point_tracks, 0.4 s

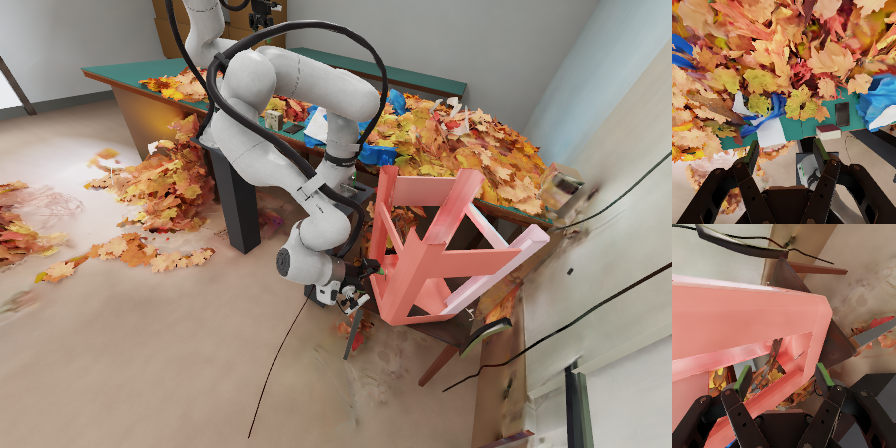R 123 186 827, 75 27 61, -59 70 40, 86. L -377 -950 1306, -7 70 71, 83 44 -35, 77. Camera 832, 12 -75 -65
0: (347.1, 275.4, 0.754)
1: (384.1, 270.8, 0.806)
2: (363.2, 290.5, 0.848)
10: (259.9, 10.4, 1.221)
11: (270.1, 42.3, 1.289)
12: (256.5, 38.8, 1.323)

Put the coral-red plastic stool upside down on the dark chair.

done
